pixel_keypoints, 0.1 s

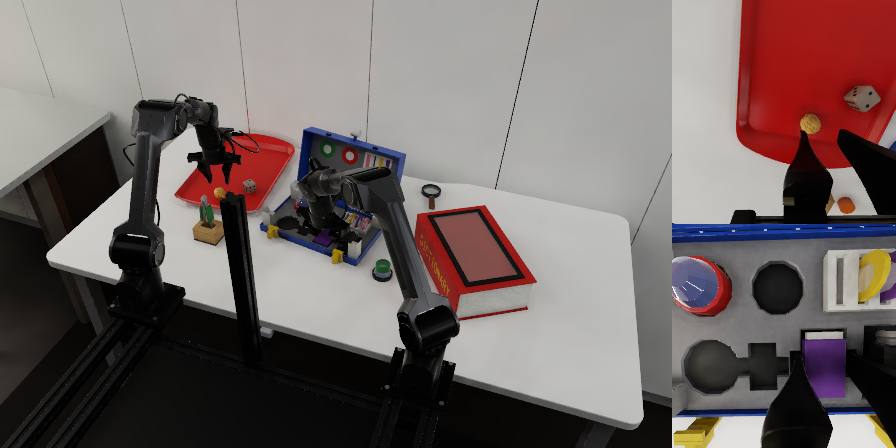R -22 28 1493, 15 57 81, 87 31 -38, 49. L -328 -128 1600, 0 70 72, 100 5 -5, 42. Camera 991, 1 -77 -63

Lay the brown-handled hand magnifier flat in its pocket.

R484475499481509498502521500 L377381500393432500375431500
